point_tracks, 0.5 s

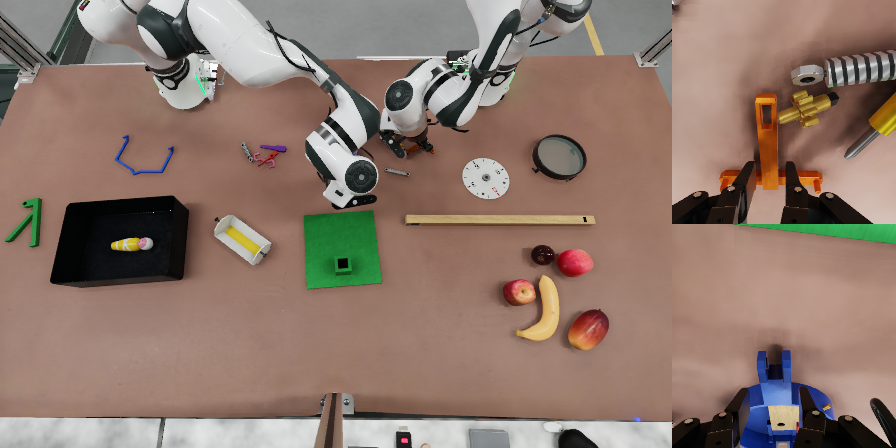R 23 -165 994, -9 -19 98, -98 20 -5, 45. L 288 -274 1067, 40 8 91, -52 -80 29, 28. Camera 939, -2 -33 -94
0: (348.1, 172.5, 0.877)
1: (353.4, 169.5, 0.996)
2: (333.1, 173.5, 0.992)
10: (415.4, 130.2, 0.957)
11: (417.2, 137.4, 1.074)
12: (425.8, 147.8, 1.060)

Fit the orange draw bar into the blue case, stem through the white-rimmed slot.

0: (348.0, 172.7, 0.877)
1: (353.3, 169.7, 0.997)
2: (332.8, 173.8, 0.993)
10: (415.4, 129.9, 0.956)
11: (419.6, 140.3, 1.068)
12: (423.2, 144.7, 1.063)
